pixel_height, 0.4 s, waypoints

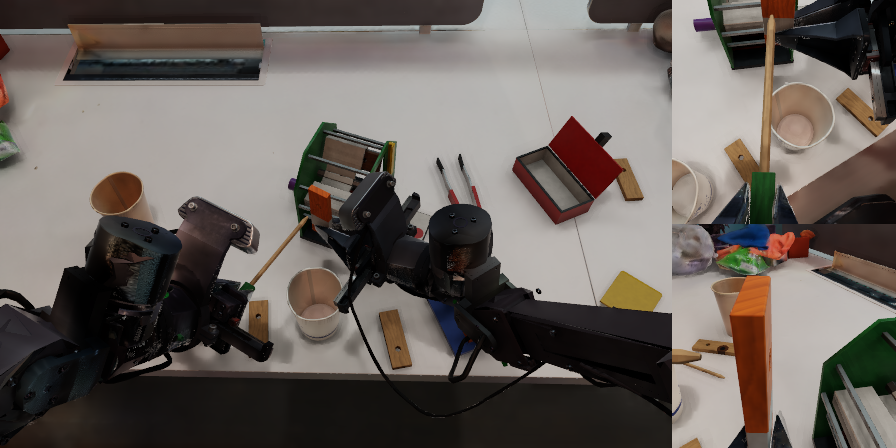R -32 571 389, -82 19 53, 55 2 84, 8. L -119 516 273, 38 72 58, 84 0 -54, 11. Camera 711, -3 82 57, 100 4 0

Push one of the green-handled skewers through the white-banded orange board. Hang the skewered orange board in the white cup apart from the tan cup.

R327225146503500501492 L244286199501500499489
